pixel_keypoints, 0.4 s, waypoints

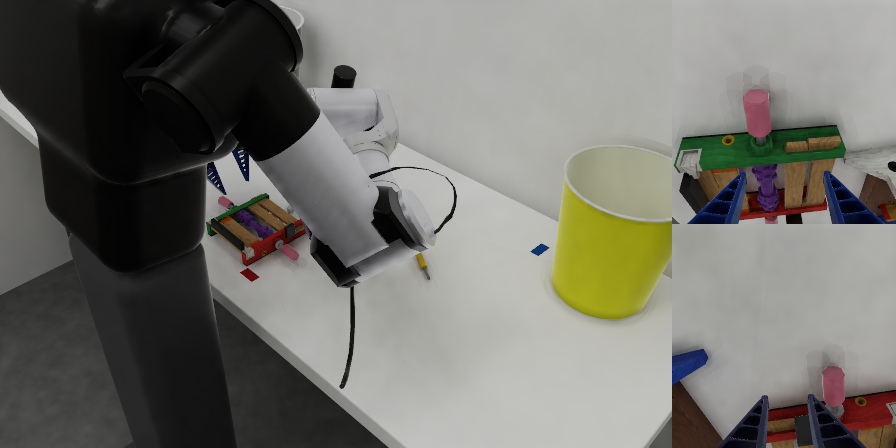R -31 18 1200, -13 70 70, -82 32 -47, 28. L -202 -80 1321, 30 84 45, 73 -50 46, 54. Camera 822, -1 -78 -62

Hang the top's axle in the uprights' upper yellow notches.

R552429514558511496537518505 L395380469441439472410475476
